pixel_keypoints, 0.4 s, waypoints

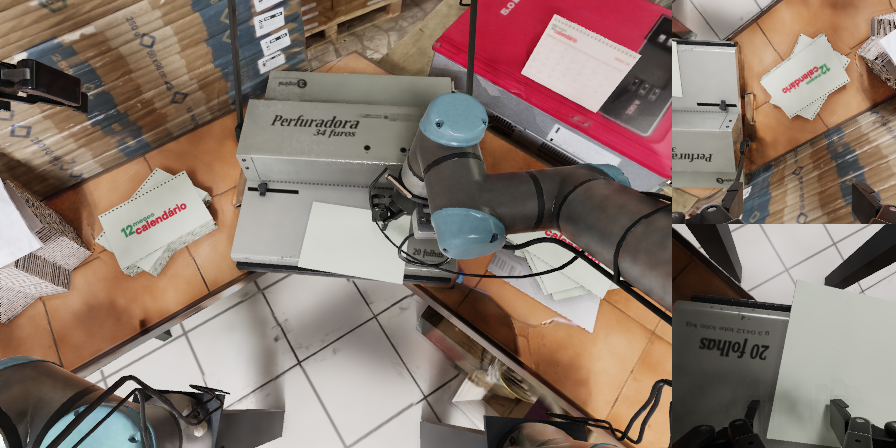R 124 1 760, -7 41 91, -100 -1 -7, 61. L -337 -141 463, 4 -4 100, -100 -3 4, 87. Camera 768, -4 -42 -91

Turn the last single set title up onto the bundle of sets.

R576459510580503508542502509
